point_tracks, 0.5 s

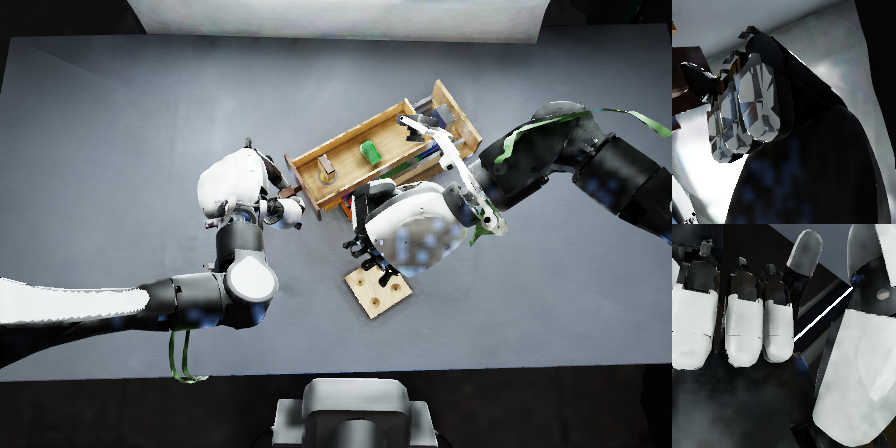R 56 -14 698, -10 14 98, 77 -62 17, 23, tips 38 97 69, 40 49 75, 25 72 4, 39 72 -9, 55 69 -26. L -68 -44 822, 77 -27 59, -50 -82 28, 15, tips 31 -89 67, 31 -50 67, 17 -69 6, 32 -69 -7, 46 -70 -20. Camera 867, -2 -29 -96
0: (401.9, 194.4, 0.580)
1: (367.9, 223.7, 0.695)
2: (393.9, 202.6, 0.702)
3: (0.038, 0.097, 0.069)
4: (0.040, 0.049, 0.075)
5: (0.025, 0.072, 0.004)
6: (0.039, 0.072, -0.009)
7: (0.055, 0.069, -0.026)
10: (216.6, 215.1, 0.752)
11: (283.8, 184.7, 0.827)
12: (295.1, 203.8, 0.817)
13: (0.031, -0.089, 0.067)
14: (0.031, -0.050, 0.067)
15: (0.017, -0.069, 0.006)
16: (0.032, -0.069, -0.007)
17: (0.046, -0.070, -0.020)

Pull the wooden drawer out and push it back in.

0: (401.8, 194.4, 0.580)
1: (365.7, 225.5, 0.694)
2: (395.9, 200.9, 0.703)
3: (0.038, 0.096, 0.069)
4: (0.040, 0.050, 0.074)
10: (222.4, 214.0, 0.753)
11: (291.5, 187.4, 0.826)
12: (298.0, 198.4, 0.820)
